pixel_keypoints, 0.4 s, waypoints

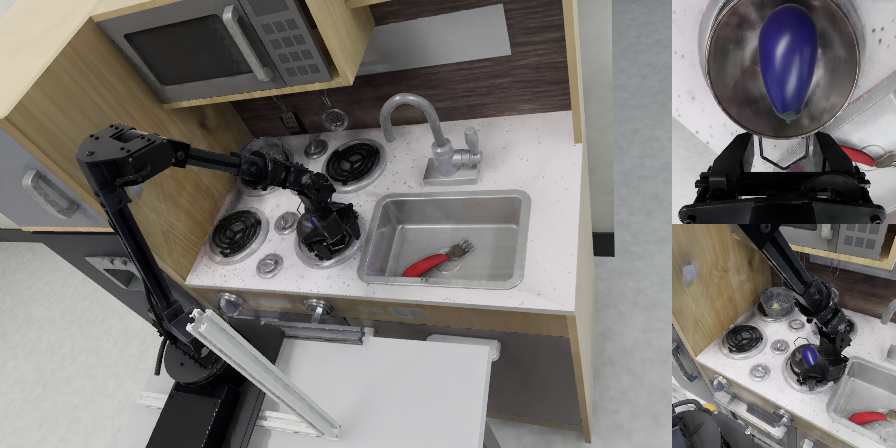R 3 26 888, 37 60 71, 79 -61 10, 48. Camera 700, -37 -59 -72

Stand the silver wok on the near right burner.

R467424437481523443517479443
